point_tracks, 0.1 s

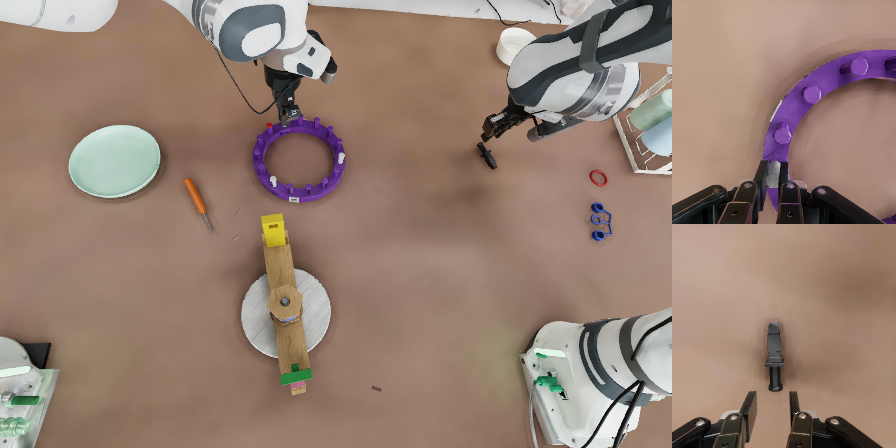R 375 -216 835, -14 31 94, -90 36 -25, 32. L -121 -247 811, -11 41 90, 42 85 -33, 13. Camera 706, 10 -39 -92
0: (524.6, 102.2, 0.722)
1: (500.3, 131.0, 0.841)
2: (483.4, 137.3, 0.828)
10: (283.0, 77.5, 0.702)
11: (287.0, 123.6, 0.805)
12: (281.7, 112.9, 0.816)

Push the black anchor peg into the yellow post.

0: (518.0, 107.8, 0.741)
1: (495.0, 134.8, 0.861)
2: (478.5, 141.0, 0.848)
10: (283.0, 77.5, 0.702)
11: (285.9, 121.4, 0.807)
12: (282.7, 115.1, 0.814)
